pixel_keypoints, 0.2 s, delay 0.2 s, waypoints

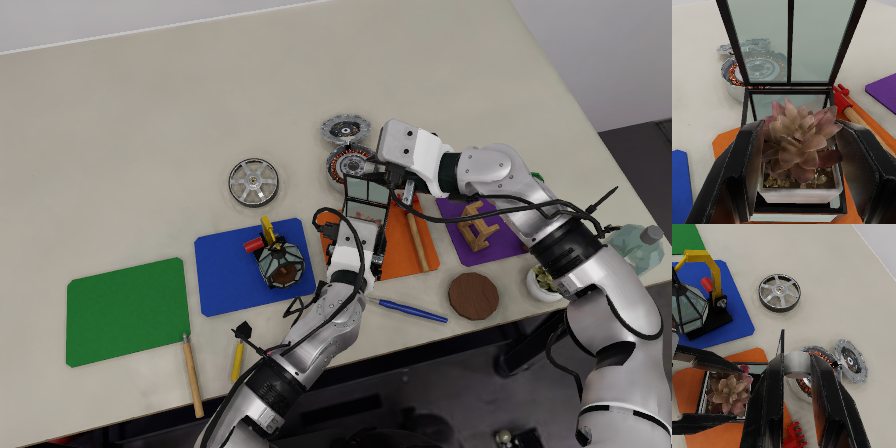R 48 -74 648, -80 -11 59, 23 -96 14, 17. L 42 6 722, 23 -66 72, 97 21 -12, 43. Camera 712, 0 -48 -88

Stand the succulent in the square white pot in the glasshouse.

R619424499533436500538401499 L510600506553519504504503506
